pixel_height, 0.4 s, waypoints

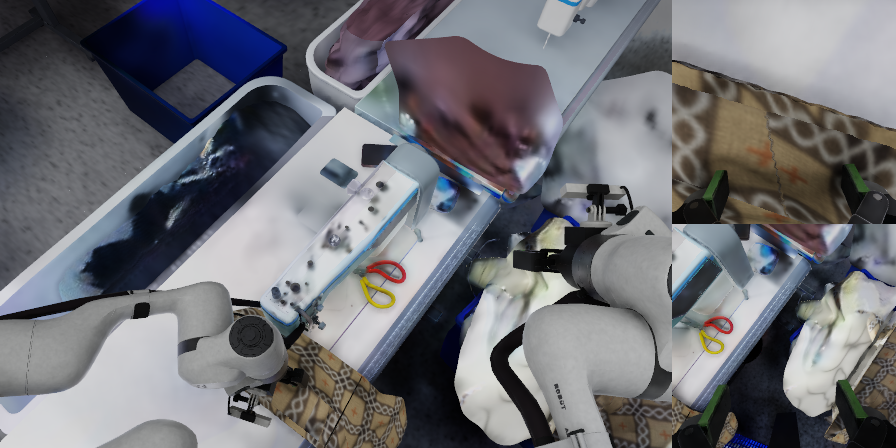R 346 752 363, -2 86 51, 100 2 0, 86. L -136 1139 257, 1 100 3, -97 0 26, 86. Camera 1161, 0 87 49, 100 0 0

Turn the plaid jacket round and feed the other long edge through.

L277386010496498501500
